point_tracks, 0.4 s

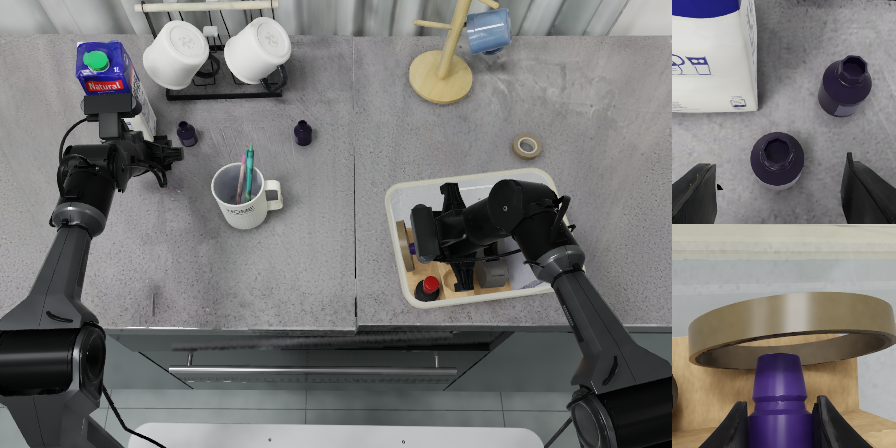R 147 33 842, -36 27 89, -11 -96 25, 25. L -318 -124 894, -5 -24 97, 100 -7 4, 51. Camera 849, 1 -44 -90
0: (474.7, 224.6, 0.735)
1: (431.8, 259.2, 0.837)
2: (427.4, 231.4, 0.848)
10: (121.7, 158.7, 0.777)
11: (167.2, 148.5, 0.895)
12: (124.4, 151.2, 0.892)

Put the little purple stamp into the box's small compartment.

0: (467.1, 227.2, 0.756)
1: (426.6, 257.5, 0.858)
2: (424.5, 245.6, 0.864)
10: (121.8, 158.6, 0.777)
11: (167.0, 148.6, 0.895)
12: (124.6, 151.2, 0.892)
